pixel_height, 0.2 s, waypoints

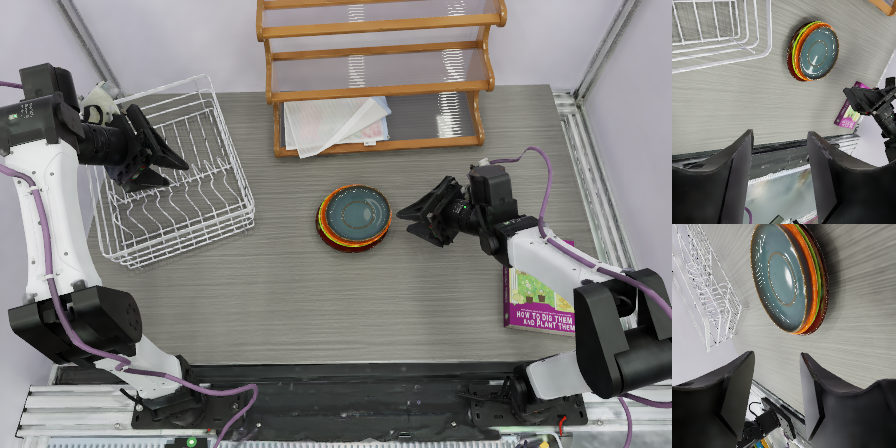R 114 840 481, -60 58 56, 49 81 -31, 36. L -292 649 474, 42 77 48, 74 -60 31, 42. Camera 958, -3 87 49, 100 4 0

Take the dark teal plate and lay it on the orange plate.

R418221144493499498528 L171169309500501500499
